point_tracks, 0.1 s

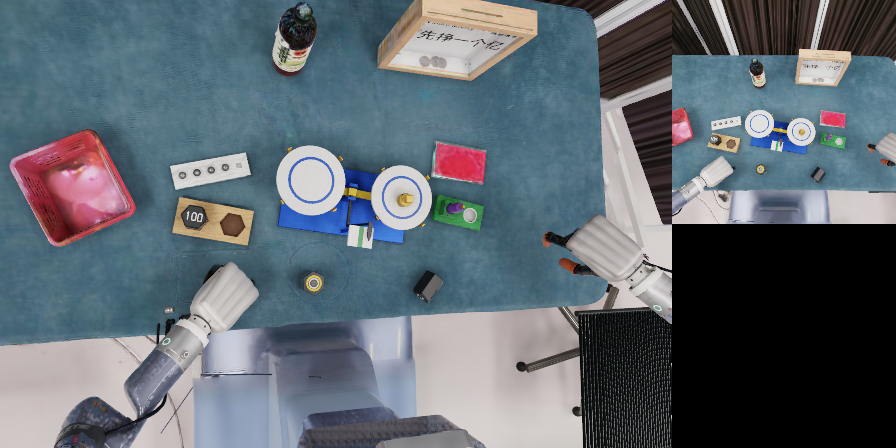R 417 55 872, -42 23 88, -69 -71 -14, 36, tips -14 94 125, -27 130 139, -29 76 89, -43 78 74, -58 79 61. L -201 130 855, -17 16 97, 76 -61 23, 19, tips 4 97 116, 25 115 141, 23 80 76, 40 82 68, 57 81 60. Camera 894, 25 -5 -97
0: (616.4, 240.5, 0.767)
1: (565.3, 263.5, 0.876)
2: (546.7, 242.6, 0.868)
3: (-0.014, 0.094, 0.125)
4: (-0.027, 0.130, 0.139)
5: (-0.029, 0.076, 0.089)
6: (-0.043, 0.078, 0.074)
7: (-0.058, 0.079, 0.061)
10: (223.5, 293.0, 0.739)
11: (236.1, 287.2, 0.860)
12: (219.2, 300.5, 0.851)
13: (0.004, 0.097, 0.116)
14: (0.025, 0.115, 0.141)
15: (0.023, 0.080, 0.076)
16: (0.040, 0.082, 0.068)
17: (0.057, 0.081, 0.060)

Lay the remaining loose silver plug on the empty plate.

0: (616.4, 240.5, 0.766)
1: (565.8, 264.0, 0.876)
2: (546.2, 242.0, 0.868)
10: (223.7, 293.9, 0.730)
11: (232.3, 291.0, 0.849)
12: (223.4, 298.0, 0.844)
14: (0.026, 0.115, 0.141)
